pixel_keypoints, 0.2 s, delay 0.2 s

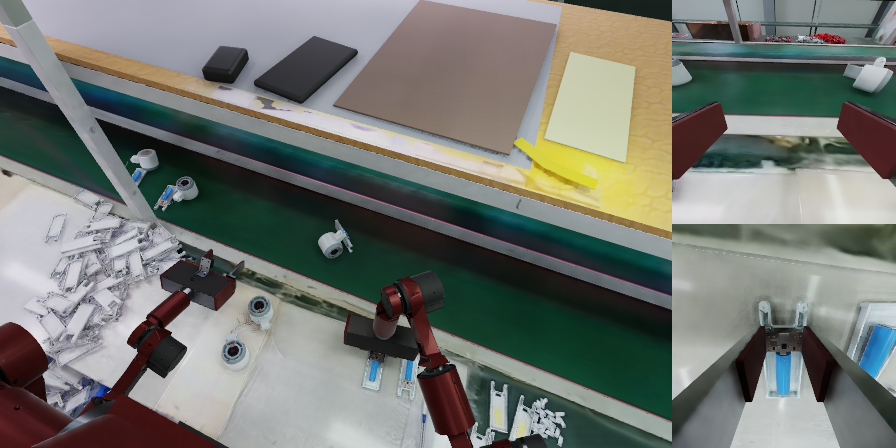R 99 315 927, 0 61 79, 97 19 -15, 29. L -296 98 1025, 36 -45 81, 92 29 -25, 92. Camera 952, 0 -61 -79

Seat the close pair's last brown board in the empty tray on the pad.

R545669502532694501549700503 L360594500408565500372545500
